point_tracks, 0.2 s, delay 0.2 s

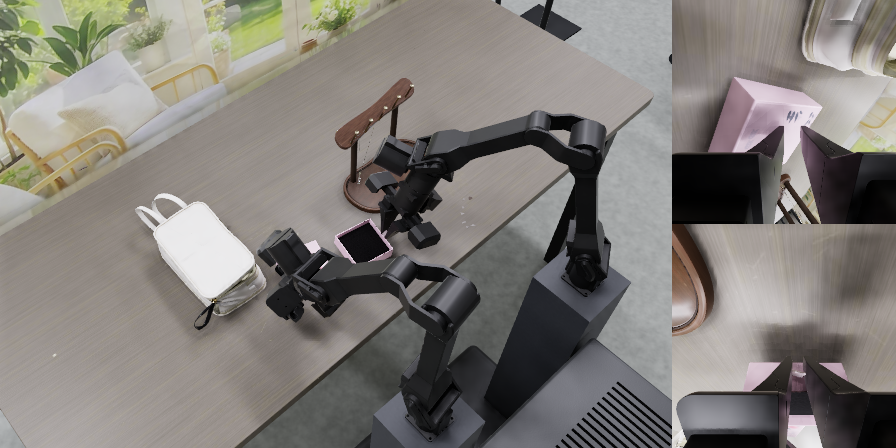R 105 18 1445, -39 66 65, 54 73 -42, 8. L -80 87 1374, -24 -9 97, -69 -69 -24, 13. Camera 1192, 0 -61 -79
0: (413.2, 192.7, 1.367)
1: (382.8, 227.5, 1.451)
2: (390.6, 237.6, 1.439)
10: (307.9, 278.1, 1.259)
11: (289.3, 262.4, 1.370)
12: (301.2, 273.8, 1.378)

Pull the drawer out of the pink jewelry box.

0: (448.9, 184.9, 1.341)
1: (407.2, 214.6, 1.420)
2: (414.5, 220.9, 1.422)
10: (307.8, 278.9, 1.259)
11: (289.4, 263.5, 1.371)
12: (301.3, 274.8, 1.379)
